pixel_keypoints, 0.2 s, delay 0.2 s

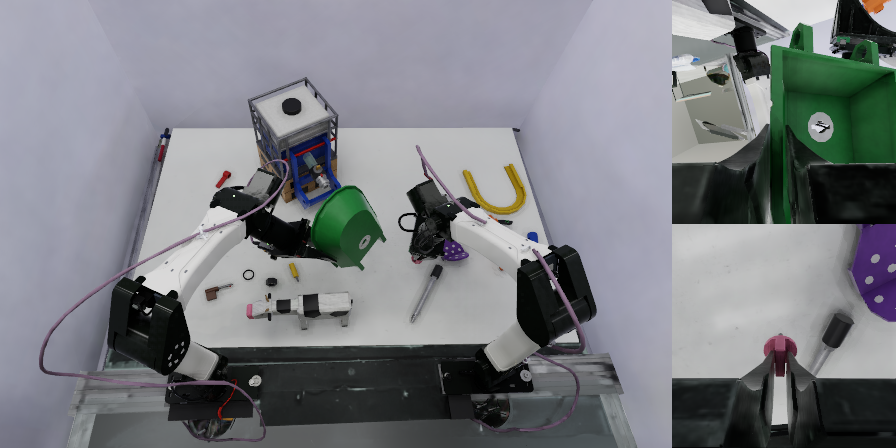R 208 76 1019, 0 22 98, 97 23 -5, 8. L -14 66 841, 74 44 51, 32 -90 31, 9. Camera 981, 2 -52 -86

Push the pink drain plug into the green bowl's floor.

R597561415573542423581546428 L447510500494541498492554502
